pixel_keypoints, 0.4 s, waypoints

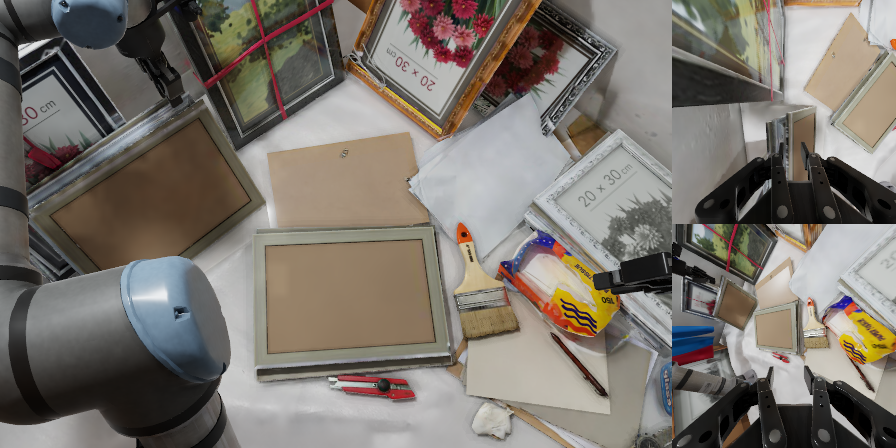R 366 80 683, -66 24 71, 75 22 62, 50. L -281 -219 868, 8 48 88, 65 64 -41, 30. Camera 972, 0 -38 -93

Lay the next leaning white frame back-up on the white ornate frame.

R869564500 L326224532364315528347291530
